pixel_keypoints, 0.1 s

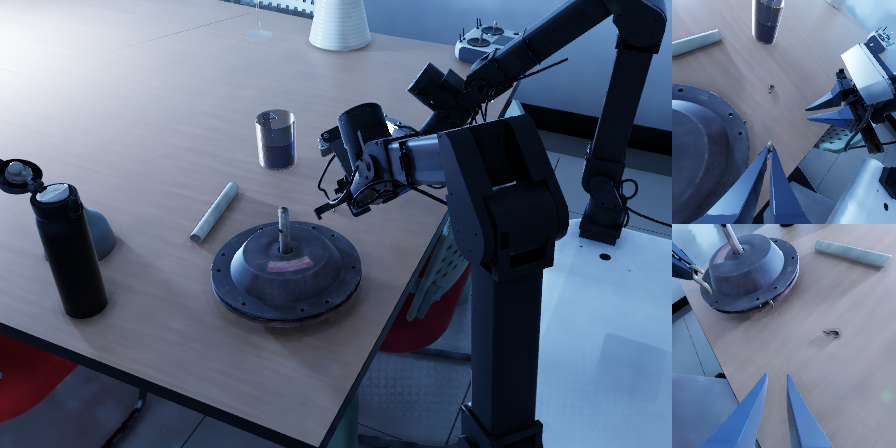R 103 -62 1196, -62 78 8, -38 -39 84, 19. L 42 -43 1065, -9 13 99, 89 -44 13, 5. Camera 734, 0 -80 -60

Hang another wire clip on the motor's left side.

R590364498553453507549448506 L507446454516480455503484458
